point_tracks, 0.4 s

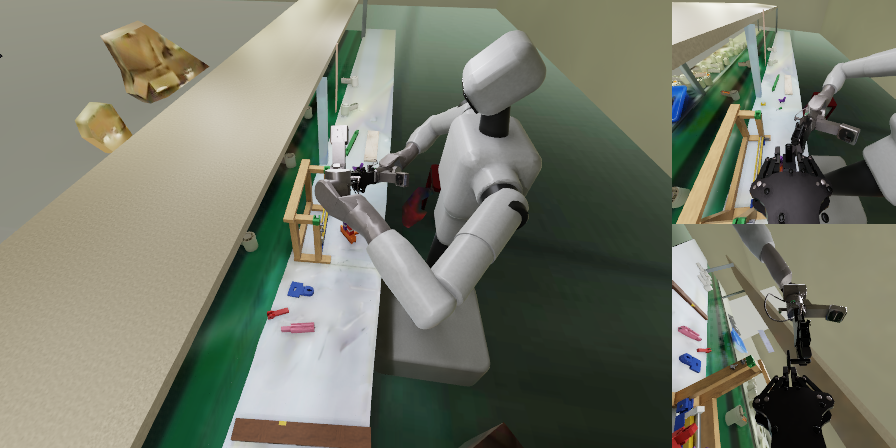R 50 -139 1014, -62 24 -75, -4 -96 -28, 5. L 35 -160 971, 16 -29 95, 99 1 -16, 29. Camera 906, 0 -70 -71
0: (370.4, 177.6, 1.103)
1: (351.2, 186.0, 1.017)
2: (350.9, 178.6, 1.010)
10: (341.7, 179.4, 0.858)
11: (354.5, 173.6, 0.967)
12: (339.3, 173.9, 0.975)

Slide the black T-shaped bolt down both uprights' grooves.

0: (370.4, 177.6, 1.103)
1: (351.1, 185.3, 1.016)
2: (350.9, 179.3, 1.011)
10: (342.2, 179.0, 0.865)
11: (354.3, 173.3, 0.975)
12: (340.9, 173.6, 0.982)
